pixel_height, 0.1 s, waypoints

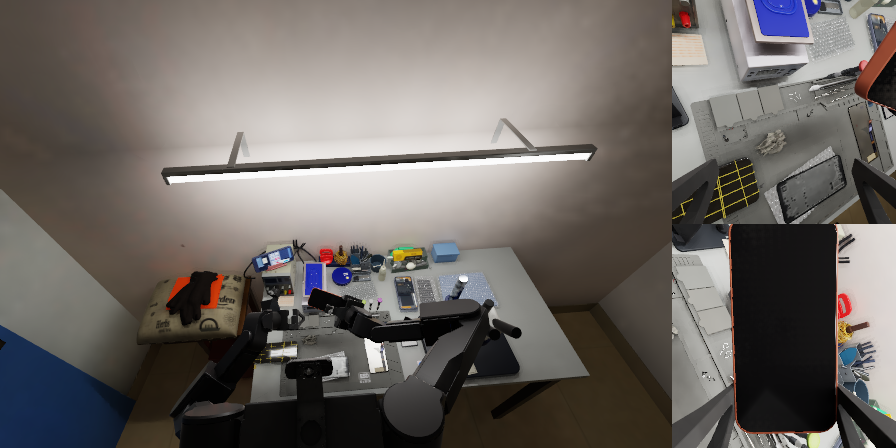R 1 1015 558, -41 59 69, 36 -59 72, 70. L -181 1027 518, 48 76 43, 88 -44 -19, 99. Camera 1196, -1 72 70, 100 2 0

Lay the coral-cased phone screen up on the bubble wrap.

R346301191492490496460 L290321163500512506501
